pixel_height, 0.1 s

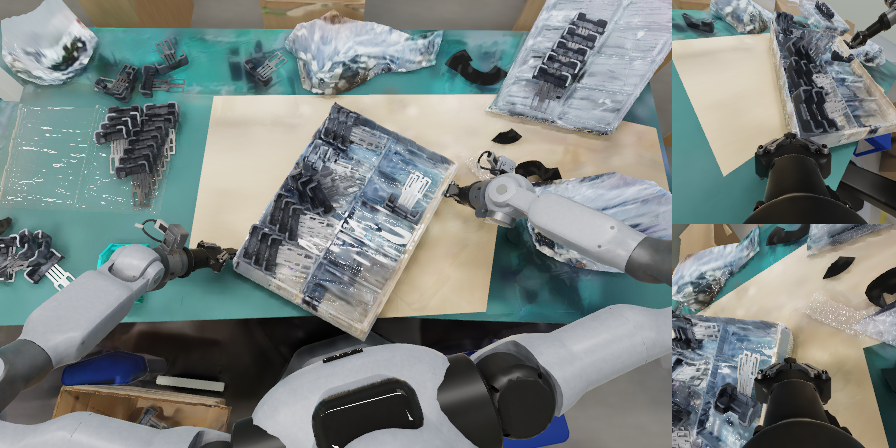R 294 1114 424, -20 91 36, 90 31 -29, 0. L -245 1114 266, 55 78 30, 73 -27 -63, 0. Camera 1148, 0 96 29, 100 0 0

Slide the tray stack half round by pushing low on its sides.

R440183041500493501500 L246261037494492501501
